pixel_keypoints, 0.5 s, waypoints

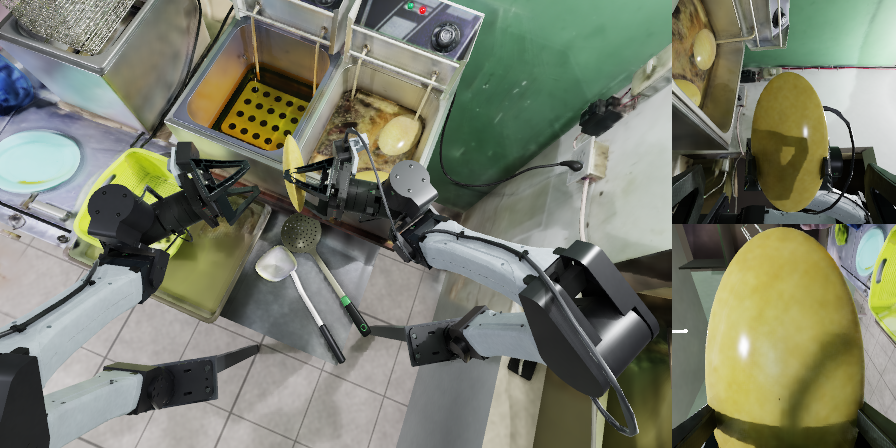R -69 -66 554, -98 -19 0, -6 30 95, 65. L -149 -72 556, 87 -45 20, 6 -30 -95, 95. Camera 926, 6 -29 -96

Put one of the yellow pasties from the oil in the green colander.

R529461506457426518460454499 L354473510415398512426447516
